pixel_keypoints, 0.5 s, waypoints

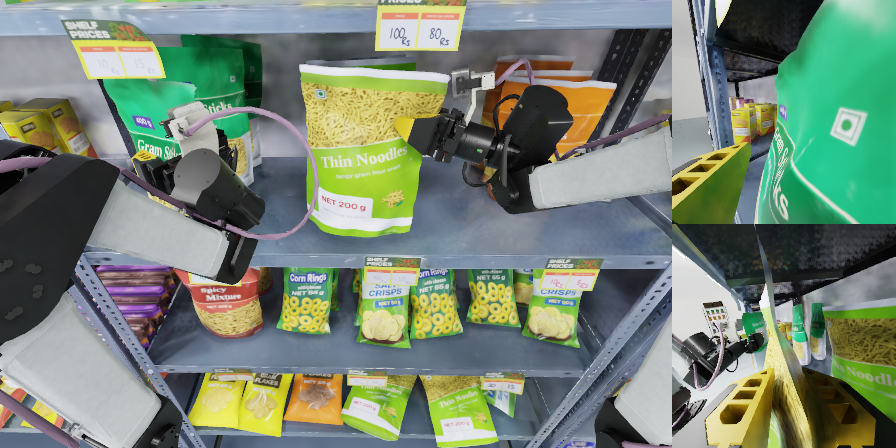R 108 -163 549, -93 -34 15, 31 -48 82, 25. L -254 -119 534, -73 -57 38, 68 -50 54, 75. Camera 427, -1 -79 -62

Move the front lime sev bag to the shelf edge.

R645403506569376504571365495 L383447500365368502305405498
